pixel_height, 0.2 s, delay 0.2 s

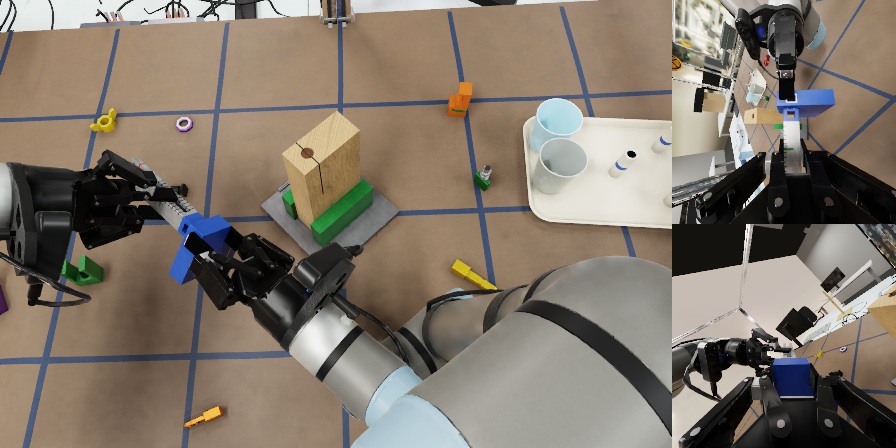R -184 570 246, -75 -6 66, 43 71 56, 53. L -245 566 290, 71 65 28, -48 73 -48, 25. Camera 809, -4 91 41, 100 4 0

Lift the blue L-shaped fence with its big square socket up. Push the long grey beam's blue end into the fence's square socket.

R209236238500500500460 L167206242500500500475
